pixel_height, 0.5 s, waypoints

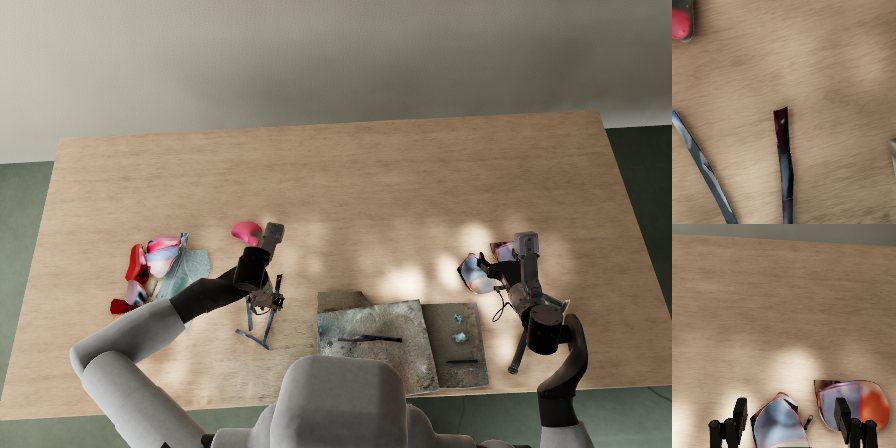R 365 1110 457, -7 55 83, 99 -2 10, 71. L -187 1238 377, 1 100 1, 99 0 -17, 25. Camera 1304, -1 90 44, 100 1 0

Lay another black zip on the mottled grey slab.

R499256194 L273308011499500500499
